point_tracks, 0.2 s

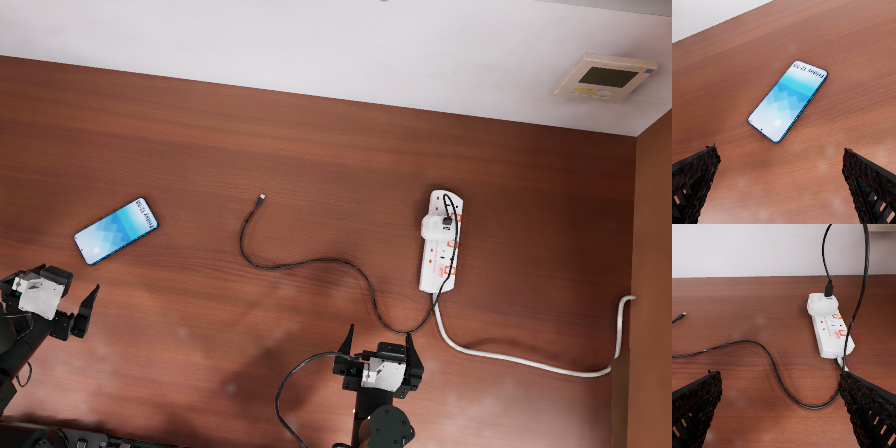R 73 188 818, 14 -79 59, 99 15 -3, 88. L -467 101 853, 13 -59 80, 90 41 15, 88. Camera 963, 0 -25 -97
0: (373.3, 409.1, 0.747)
1: (348.0, 331.0, 0.819)
2: (411.9, 341.2, 0.817)
10: (24.0, 334.5, 0.757)
11: (98.3, 294.0, 0.862)
12: (37.5, 269.5, 0.845)

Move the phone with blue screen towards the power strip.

0: (396.0, 392.4, 0.744)
1: (366.2, 319.4, 0.826)
2: (430.1, 327.2, 0.822)
10: (31.2, 293.0, 0.754)
11: (104.3, 276.4, 0.872)
12: (51.3, 240.8, 0.857)
